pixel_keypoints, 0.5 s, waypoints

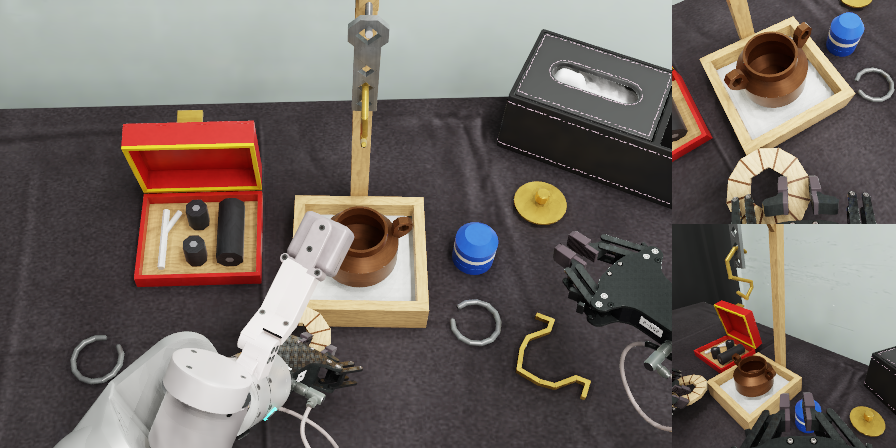R 214 23 766, -67 -53 52, 74 -56 37, 13. L -20 125 849, 31 -4 95, 87 41 -27, 20. Camera 838, 0 -56 -83

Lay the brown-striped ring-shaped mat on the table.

R848654500720555499746521501 L476841509525797510509784504
